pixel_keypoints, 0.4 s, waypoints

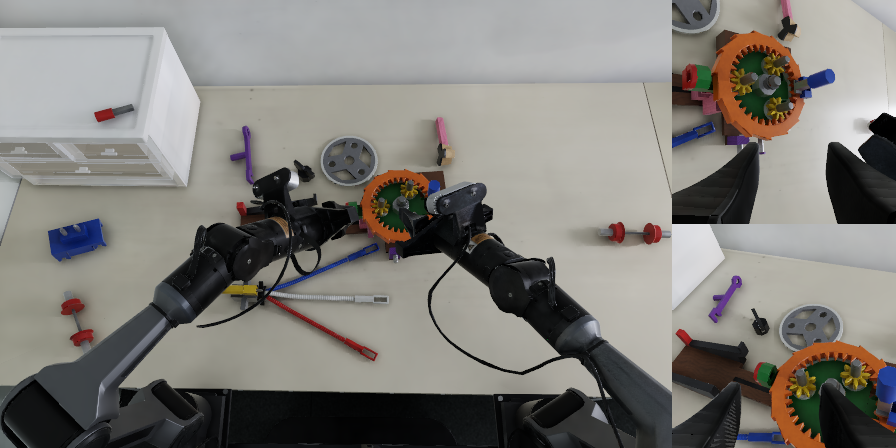R 130 -22 802, -47 -44 76, 88 -33 34, 41. L 5 -11 787, 61 -21 77, 73 -23 -64, 35. Camera 989, -4 -37 -93

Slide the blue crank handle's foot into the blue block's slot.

R623530528566516551600498546 L451515499517482498490496501
